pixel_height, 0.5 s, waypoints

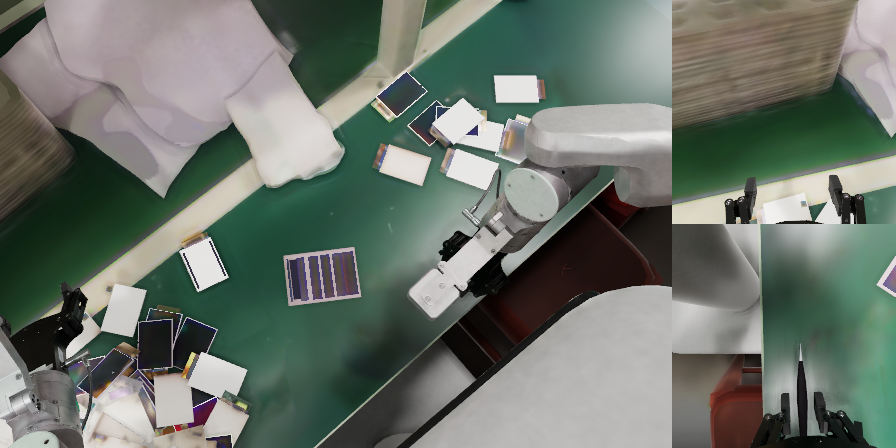R 163 829 198, -21 96 -19, -68 0 74, 23. L -341 724 137, -42 59 70, 86 1 51, 70. Camera 844, 0 95 32, 100 0 0

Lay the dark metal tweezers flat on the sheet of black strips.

R459280012500500500492
